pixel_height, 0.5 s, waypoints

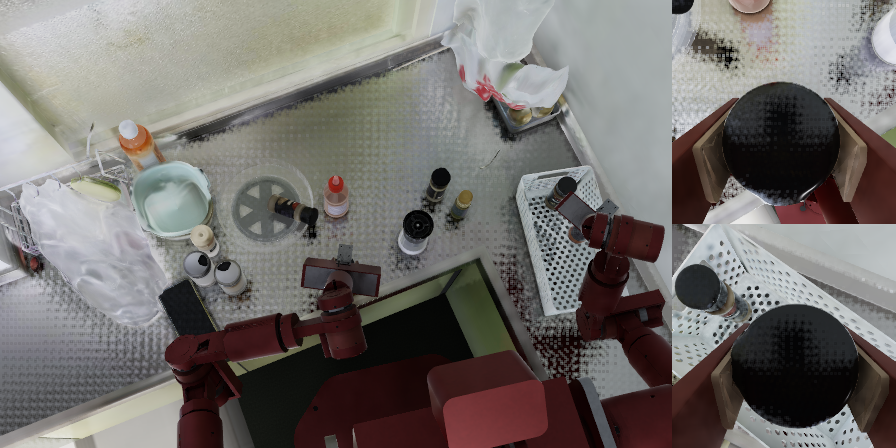R 489 1341 412, 29 90 32, 71 2 -70, 38. L 13 1407 344, 6 91 42, 99 0 -13, 38. Camera 1497, 0 96 29, 100 0 0

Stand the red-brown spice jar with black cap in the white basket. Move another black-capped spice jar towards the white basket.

R588238092498505500462 L345267088500498500462
